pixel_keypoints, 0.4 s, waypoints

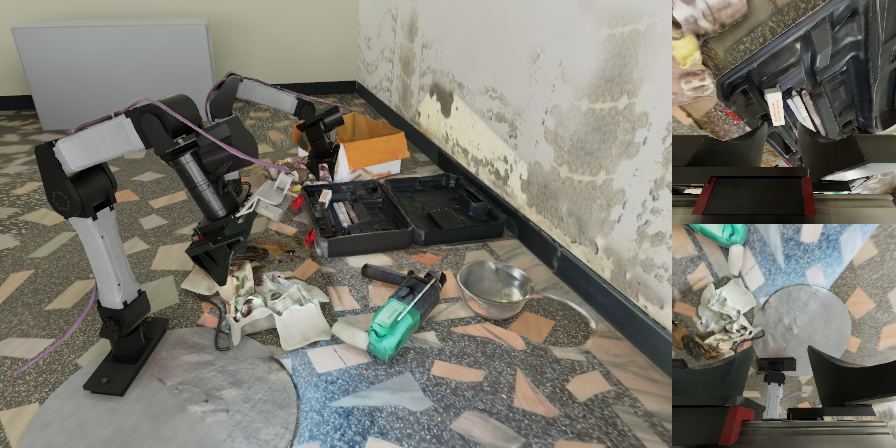R -170 63 755, 42 82 39, -16 49 -86, 87. L -35 -159 1536, 27 68 68, 93 -2 -36, 48. Camera 729, 0 -88 -48

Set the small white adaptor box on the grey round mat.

L487417531498460534481458524
